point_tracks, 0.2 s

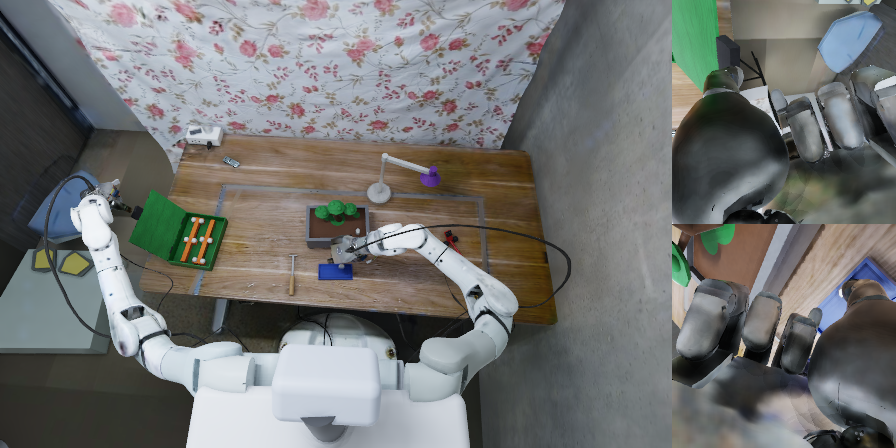R 31 121 1406, 4 38 93, 99 13 -10, 30, tips 31 -139 245, 30 -178 244, 29 -143 144, 51 -139 138, 63 -149 117. L -708 -59 1343, 1 46 89, -73 -60 32, 39, tips -46 145 230, -44 194 230, -14 157 133, 6 159 130, 24 168 117. Camera 1392, -1 -46 -89
0: (344.0, 247.7, 1.295)
1: (337.7, 257.7, 1.408)
2: (351.9, 259.8, 1.403)
3: (0.031, -0.139, 0.245)
4: (0.030, -0.178, 0.244)
5: (0.029, -0.143, 0.144)
6: (0.051, -0.139, 0.138)
7: (0.063, -0.149, 0.117)
10: (105.0, 186.8, 1.236)
11: (118.9, 201.0, 1.352)
12: (128.9, 211.4, 1.333)
13: (-0.046, 0.145, 0.230)
14: (-0.044, 0.194, 0.230)
15: (-0.014, 0.157, 0.133)
16: (0.006, 0.159, 0.130)
17: (0.024, 0.168, 0.117)

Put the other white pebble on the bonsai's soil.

0: (342.4, 250.4, 1.302)
1: (335.8, 261.1, 1.414)
2: (350.7, 263.0, 1.409)
10: (105.0, 186.8, 1.236)
11: (118.6, 200.8, 1.353)
12: (129.2, 211.8, 1.333)
13: (-0.045, 0.146, 0.230)
